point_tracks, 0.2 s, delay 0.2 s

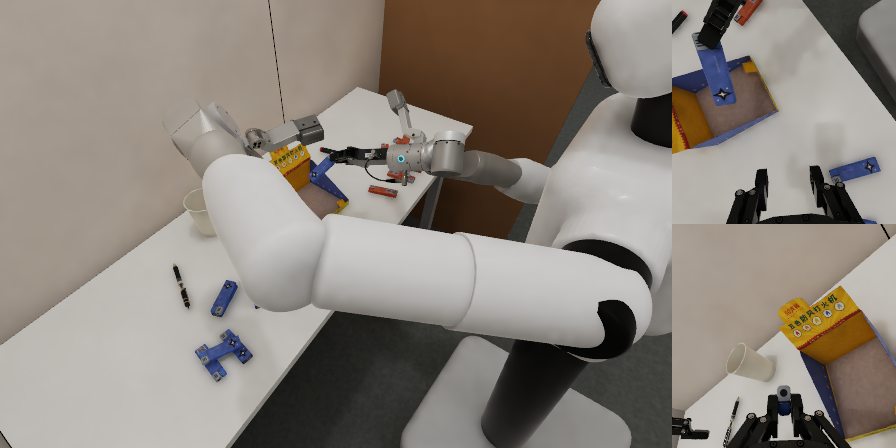R 0 -153 876, -86 -6 50, 50 9 86, 11. L -99 -58 795, 35 29 89, 43 79 -43, 39. Camera 750, -1 -67 -74
0: (383.5, 156.6, 0.816)
1: (332.4, 156.7, 0.863)
2: (339.1, 160.0, 0.890)
10: (258.7, 172.9, 0.689)
11: (294.6, 207.1, 0.782)
12: (284.0, 185.9, 0.808)

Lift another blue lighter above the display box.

0: (378.7, 148.0, 0.823)
1: (331.4, 153.5, 0.884)
2: (336.3, 154.6, 0.900)
10: (244.2, 197.8, 0.665)
11: (279.5, 234.4, 0.757)
12: (268.8, 211.8, 0.785)
